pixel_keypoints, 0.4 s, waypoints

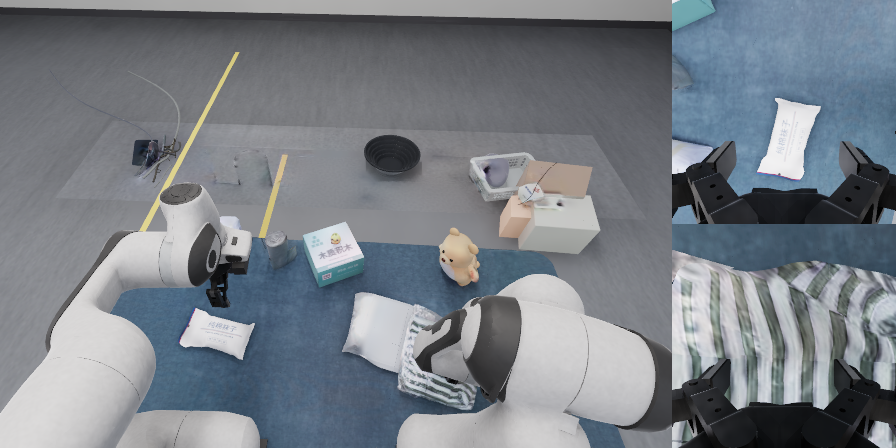R 324 394 1024, 0 64 77, -26 74 -62, 85. L -259 153 867, 2 63 77, 1 77 -63, 85. Camera 1072, 0 -63 -78

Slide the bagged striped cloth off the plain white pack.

R624683500614680500611733500
